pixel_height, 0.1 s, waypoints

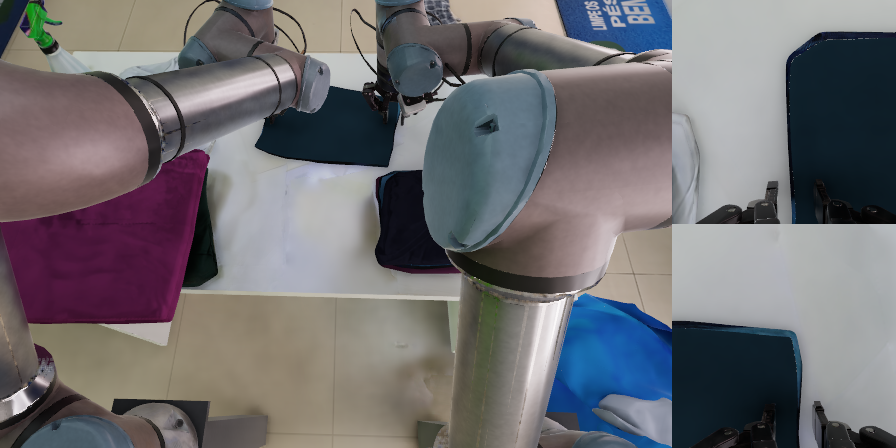R 117 722 585, 8 100 -1, 97 -8 -21, 32. L -171 718 591, -9 100 2, 97 9 -21, 31. Camera 749, -2 91 41, 100 2 0

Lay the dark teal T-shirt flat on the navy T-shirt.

R394120023500500500499 L265118026500500500501
